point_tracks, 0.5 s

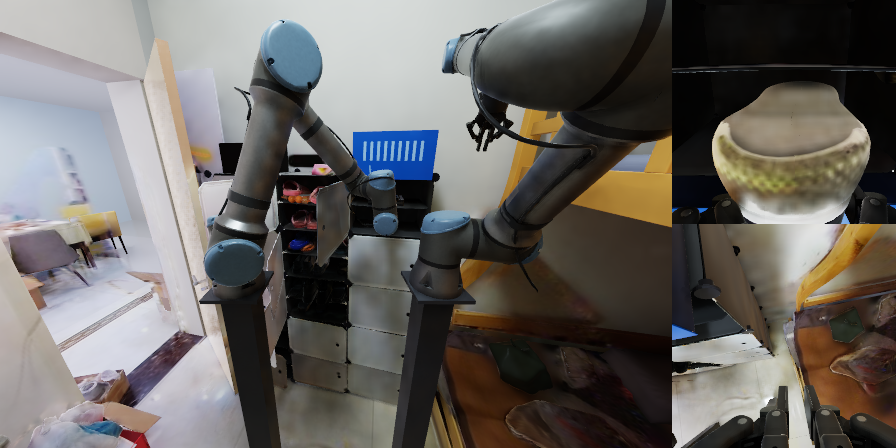R 523 -274 738, 13 80 58, 93 11 -36, 16. L 219 -125 914, 20 -40 90, -98 -6 19, 67. Camera 387, 0 -95 -30
0: (492.5, 109.6, 0.669)
1: (476.1, 147.5, 0.745)
2: (488.0, 147.3, 0.732)
10: (385.8, 204.2, 0.807)
11: (375.4, 195.4, 0.922)
12: (395.4, 196.0, 0.906)

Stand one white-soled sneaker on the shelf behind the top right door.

0: (492.5, 109.6, 0.669)
1: (476.1, 147.5, 0.745)
2: (487.9, 147.3, 0.732)
10: (386.2, 202.4, 0.837)
11: (380.1, 194.5, 0.950)
12: (390.7, 194.8, 0.941)
